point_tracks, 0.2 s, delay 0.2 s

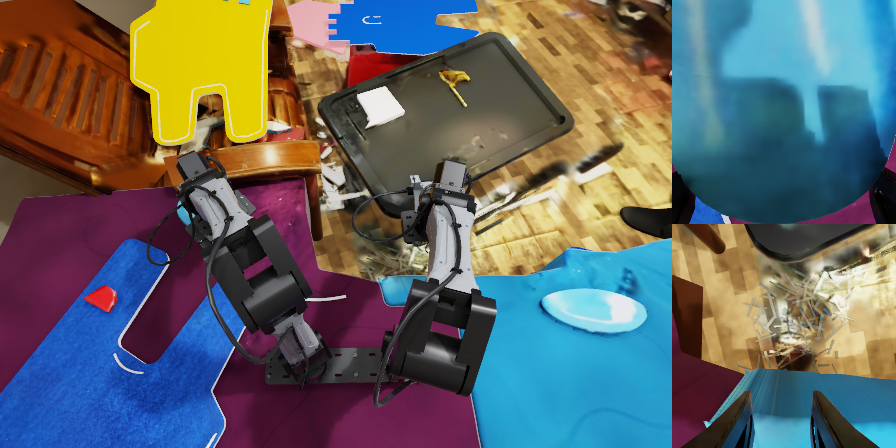R 186 16 823, -3 16 99, 100 -8 5, 34. L -263 6 847, -18 27 95, 70 -64 32, 95. Camera 838, -2 -48 -88
0: (432.7, 222.1, 0.704)
1: (405.5, 231.8, 0.821)
2: (428.6, 229.9, 0.824)
10: (218.3, 211.0, 0.733)
11: (243.9, 211.2, 0.865)
12: (205.0, 242.6, 0.829)

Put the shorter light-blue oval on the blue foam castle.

0: (458.5, 216.2, 0.687)
1: (432.7, 223.3, 0.808)
2: (457.0, 226.7, 0.802)
10: (213.9, 207.1, 0.735)
11: (224.3, 210.0, 0.864)
12: (202.3, 246.2, 0.817)
